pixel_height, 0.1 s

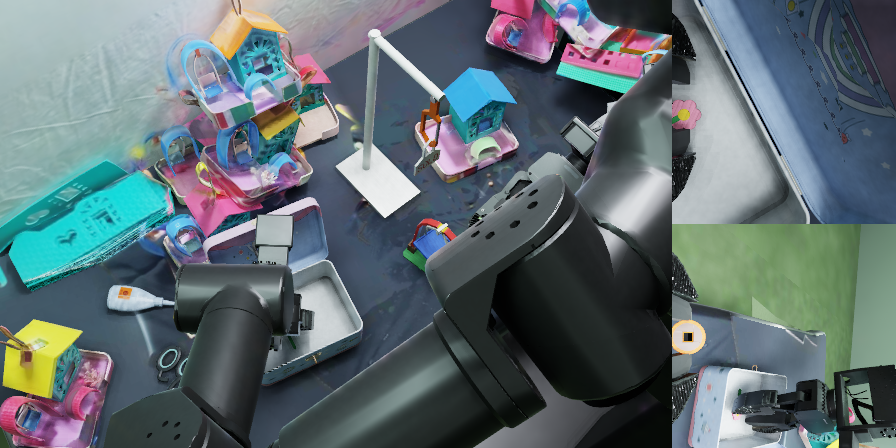R 201 910 429, -71 44 -55, -61 0 79, 23. L -88 1064 393, 0 96 28, 100 2 -4, 33. Camera 1084, 0 89 46, 100 0 0

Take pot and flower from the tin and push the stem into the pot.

R485256174500500500489 L281322019500501498501
